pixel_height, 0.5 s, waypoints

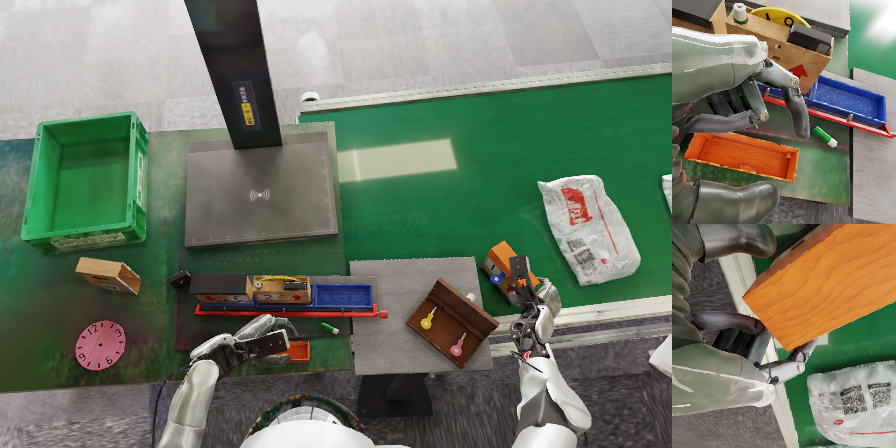R 505 1281 420, -27 86 44, 85 0 53, 57, tips 22 105 122, 22 172 124, 2 108 56, -15 114 66, -36 110 60. L -118 1153 239, 74 60 -30, -32 -7 -94, 36, tips 21 -111 124, 23 -157 127, 2 -109 60, -15 -115 69, -37 -114 64. Camera 1300, -1 90 43, 100 1 0

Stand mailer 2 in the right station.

R533290062503481501509t500499500i500503500 L290345146500500500501t500500500i500501500m500500500
